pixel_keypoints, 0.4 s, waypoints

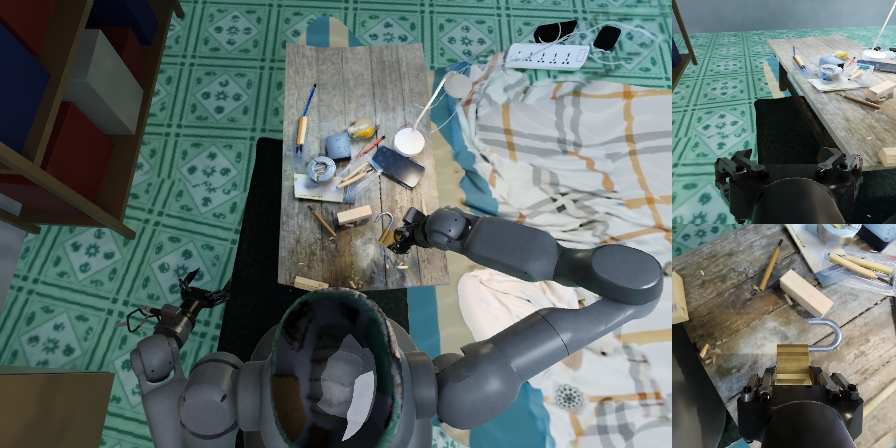R 169 50 1234, -30 14 94, 51 -82 28, 44. L -339 139 1161, 21 -53 82, 97 23 -10, 97. Camera 1255, 0 -33 -95

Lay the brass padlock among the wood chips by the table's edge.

R612508511589529510589520501
